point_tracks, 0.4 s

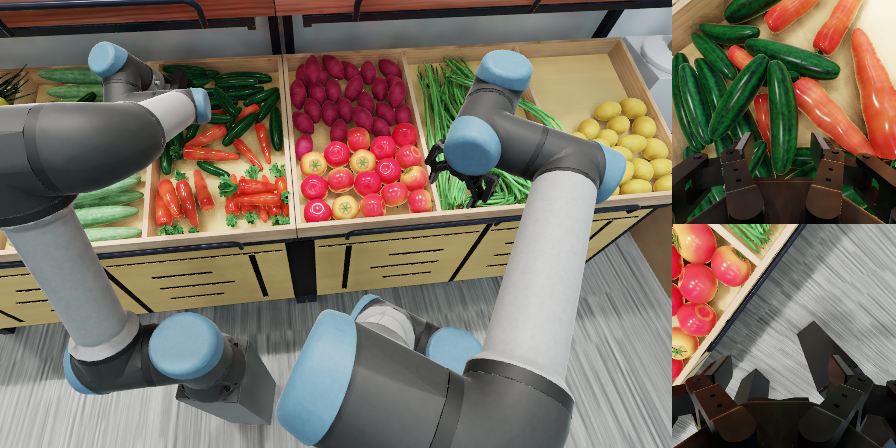R 242 -67 807, -3 56 83, 72 59 -37, 85. L -402 -326 1092, 31 9 95, -24 97 -1, 51. Camera 1539, 2 -53 -85
0: (469.6, 151.2, 0.707)
1: (431.4, 178.4, 0.827)
2: (472.9, 206.3, 0.788)
10: (163.3, 91.6, 0.978)
11: (191.2, 121.2, 1.091)
12: (197.4, 96.8, 1.092)

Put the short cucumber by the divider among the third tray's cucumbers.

10: (160.8, 88.7, 0.969)
11: (189.3, 118.6, 1.083)
12: (195.5, 94.0, 1.083)
